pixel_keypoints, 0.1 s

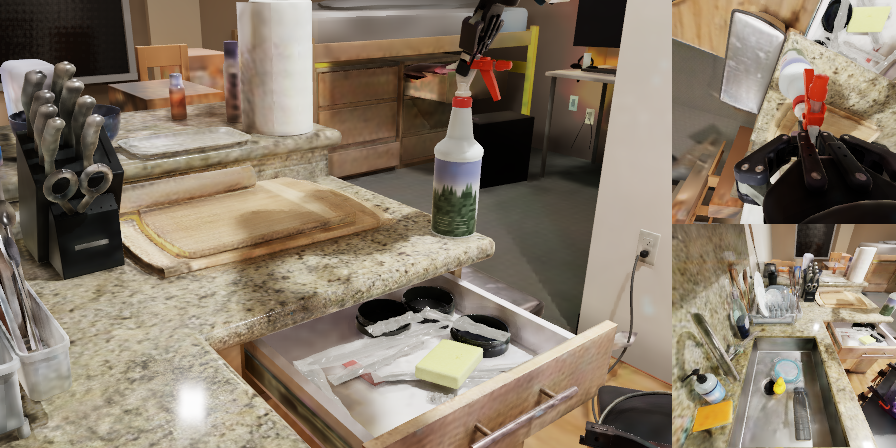R 217 -262 1048, -29 82 50, -53 29 -79, 11. Camera 423, 0 -94 -35

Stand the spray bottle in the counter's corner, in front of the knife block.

R658155499631260495626262503
